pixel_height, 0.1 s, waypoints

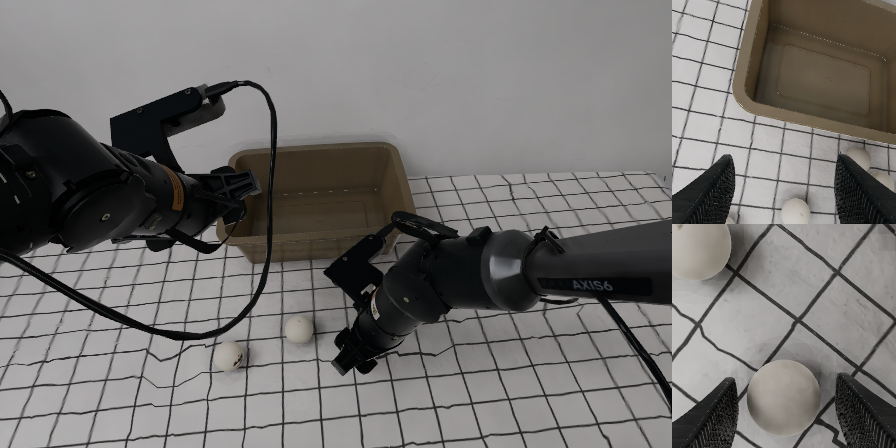R 24 513 271, -21 95 22, 70 0 71, 51. L -146 324 327, 7 77 63, 94 -25 21, 53. Camera 546, -2 73 69, 100 3 0

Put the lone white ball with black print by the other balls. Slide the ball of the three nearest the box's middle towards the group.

R370320078501499501501 L214214222500500499499
